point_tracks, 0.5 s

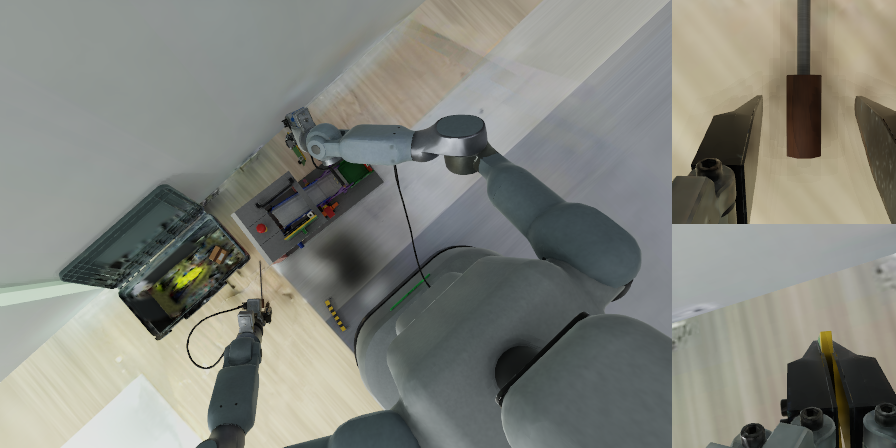R -160 -298 1200, -43 -26 86, 81 -53 25, 4. L -260 281 1256, -2 -26 96, 100 -7 1, 37. Camera 1283, 0 -6 -100
0: (301.1, 137.8, 1.097)
1: (285.7, 137.5, 1.197)
2: (291.7, 134.2, 1.203)
10: (256.0, 321.3, 1.140)
11: (270.6, 302.8, 1.256)
12: (254.6, 304.0, 1.256)

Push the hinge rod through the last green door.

0: (301.2, 137.9, 1.097)
1: (286.2, 137.3, 1.198)
2: (291.2, 134.5, 1.203)
10: (255.5, 321.4, 1.140)
11: (264.8, 303.3, 1.256)
12: (259.2, 303.7, 1.256)
